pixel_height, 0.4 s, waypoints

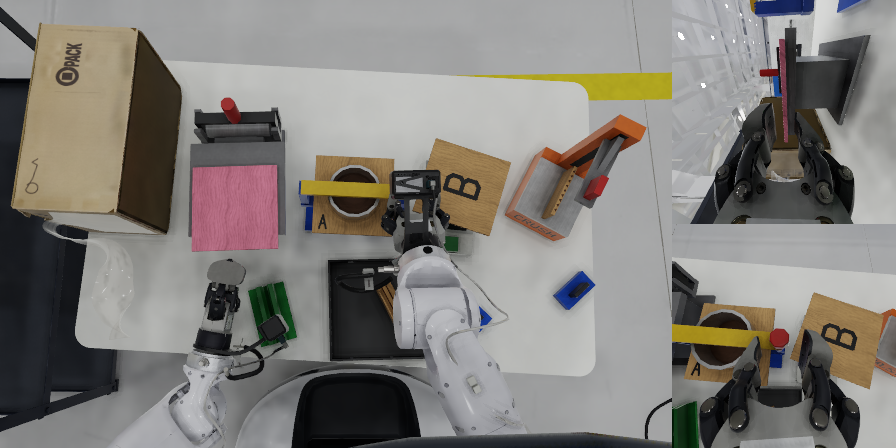R 120 804 185, -3 58 82, 100 1 4, 49. L -182 869 74, 19 0 98, -1 100 0, 23. Camera 983, 0 99 17, 100 0 0

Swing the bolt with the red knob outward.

R409186176501500500501 L231265115500500500501
